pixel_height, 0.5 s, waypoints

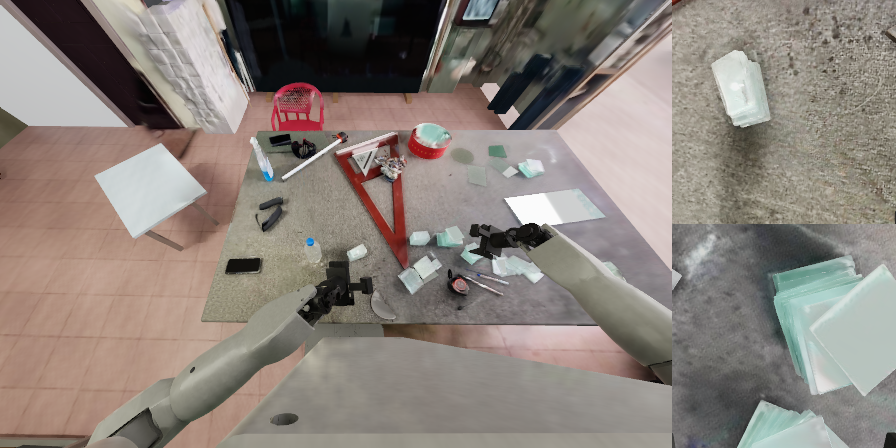R 575 723 300, -20 94 28, 39 -19 90, 75. L 43 649 141, 42 81 42, 12 40 -91, 89. Base. Camera 884, 0 88 47, 100 0 0

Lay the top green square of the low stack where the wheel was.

R479244139488484488494 L356283216497519515499 B500500500
